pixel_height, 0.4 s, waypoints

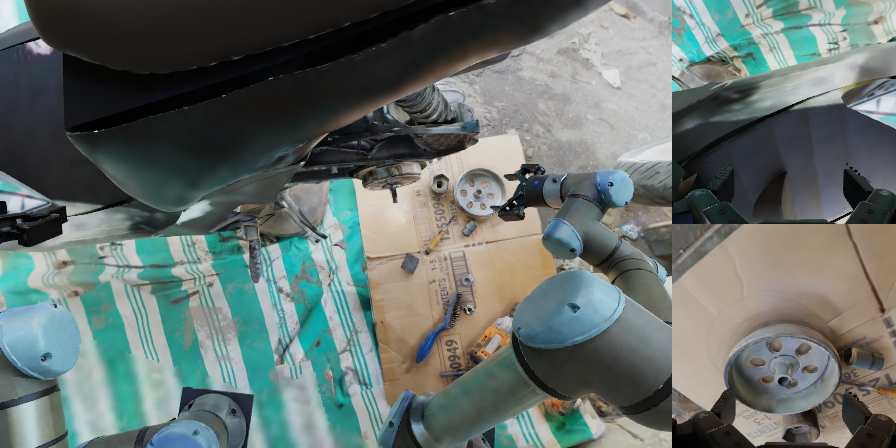R 420 1109 313, -39 89 22, -46 2 -89, 88. L -450 651 157, 7 87 48, -99 2 11, 88. Camera 1219, 0 98 21, 100 0 0

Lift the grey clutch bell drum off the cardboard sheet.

R496194097500498501500
